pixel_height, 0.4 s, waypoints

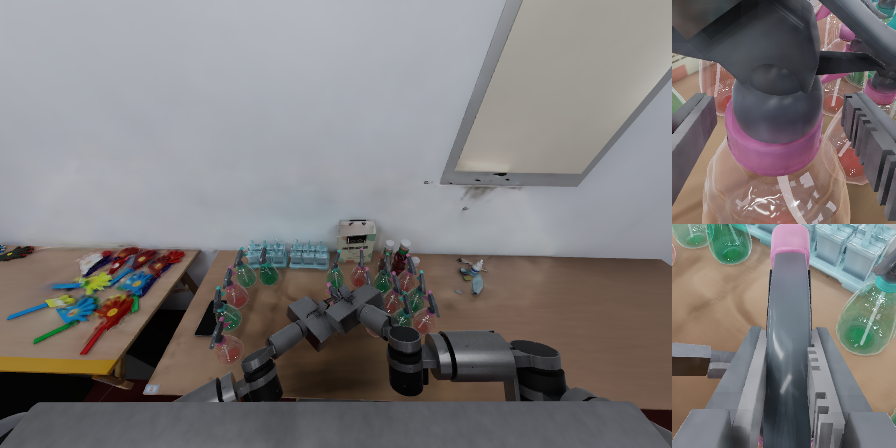R 1 619 362, -47 58 67, 81 0 58, 12. L 4 665 354, 65 37 66, 72 -1 -70, 46. Base. Camera 895, 0 66 75, 100 0 0

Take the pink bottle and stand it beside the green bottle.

R336295276500500500488 L337304230500500502493 B499500500
